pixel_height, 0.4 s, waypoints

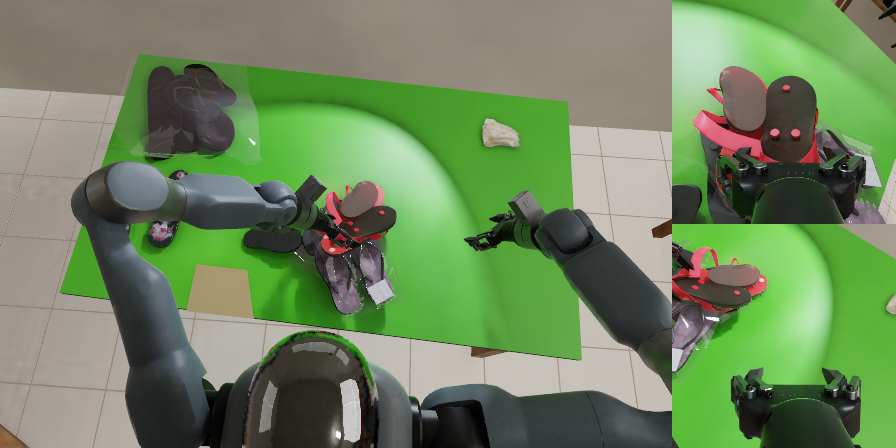R 368 1099 388, -26 90 34, 79 0 61, 86. L 49 1177 403, 58 81 4, 54 -35 -76, 100. Camera 1257, 1 94 34, 100 -1 0

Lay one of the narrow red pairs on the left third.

R478230157500500500501 L349233079500500501434
